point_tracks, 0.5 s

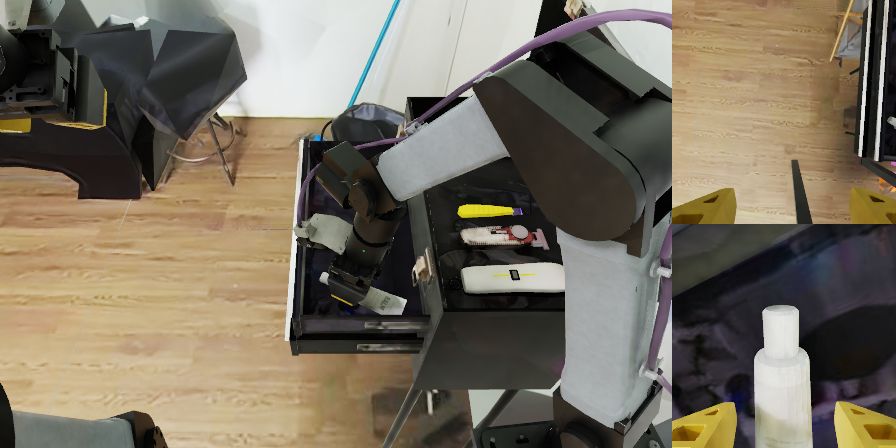R 24 88 696, -19 60 77, 39 -67 62, 46. L -260 -98 407, -4 21 98, 100 -7 5, 52. Camera 563, 0 -62 -78
0: (370.9, 235.3, 0.603)
1: (343.5, 295.9, 0.676)
2: (359.0, 264.4, 0.717)
10: (-52.9, 34.9, 0.290)
11: (94.2, 115.0, 0.409)
12: (14.0, 119.2, 0.405)

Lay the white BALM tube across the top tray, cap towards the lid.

0: (371.2, 243.0, 0.615)
1: (346.4, 302.0, 0.687)
2: (360.5, 273.2, 0.726)
10: (-52.5, 34.5, 0.290)
11: (94.7, 114.7, 0.409)
12: (13.8, 118.9, 0.405)
